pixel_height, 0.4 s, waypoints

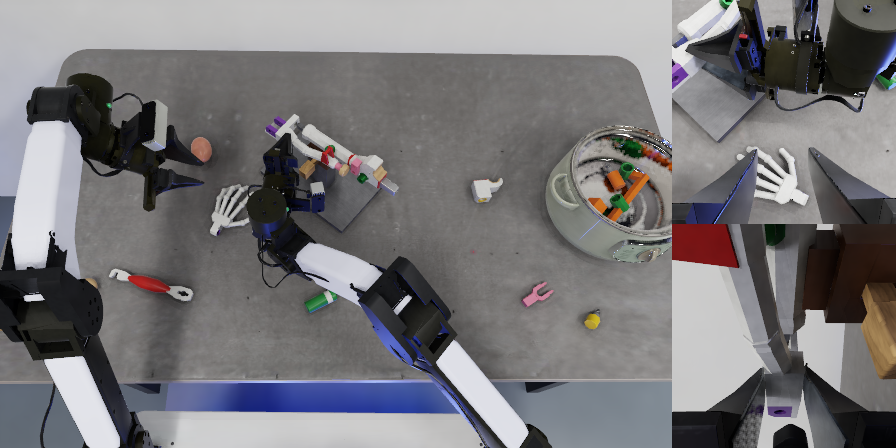R -75 783 539, 14 -1 99, -1 100 1, 22. L -213 710 427, 70 71 12, 7 10 -99, 31. Camera 928, 2 90 43, 100 -2 0

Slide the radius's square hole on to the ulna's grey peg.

R292145144499501499478 L196173218500500500501
